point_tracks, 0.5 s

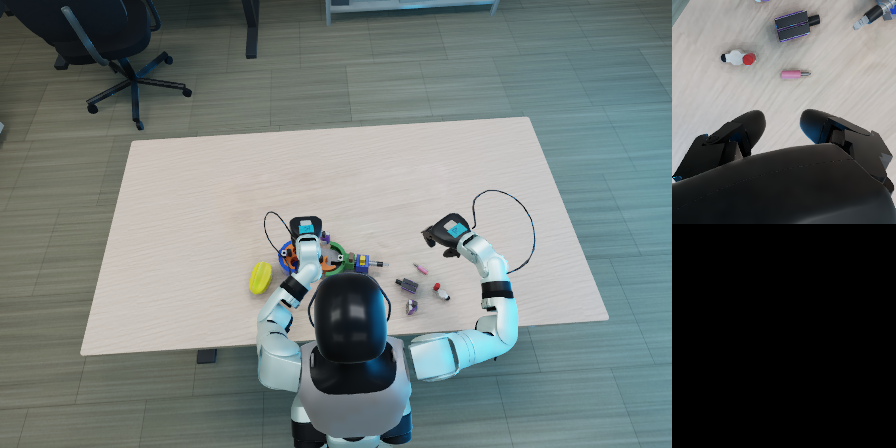R 272 65 1016, 1 48 88, -75 -57 32, 29, tips -11 63 126, -11 100 124, -47 42 56. L -66 54 1098, 5 47 88, 11 -88 46, 0, tips 8 77 122, 8 84 125, 46 40 54. Camera 1105, -2 -47 -88
0: (450.0, 227.5, 0.910)
1: (446.6, 254.3, 1.008)
2: (431.1, 243.3, 1.023)
3: (-0.011, 0.063, 0.126)
4: (-0.011, 0.100, 0.124)
5: (-0.047, 0.042, 0.056)
10: (307.9, 223.4, 0.992)
11: (313.3, 239.8, 1.102)
12: (312.3, 246.2, 1.093)
13: (0.008, 0.077, 0.122)
14: (0.008, 0.084, 0.125)
15: (0.046, 0.040, 0.054)

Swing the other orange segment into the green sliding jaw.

0: (450.0, 227.5, 0.910)
1: (447.5, 254.9, 1.007)
2: (430.3, 242.6, 1.024)
4: (-0.011, 0.099, 0.124)
5: (-0.047, 0.042, 0.055)
10: (311.3, 221.1, 1.039)
11: (308.5, 236.5, 1.150)
12: (307.5, 242.6, 1.140)
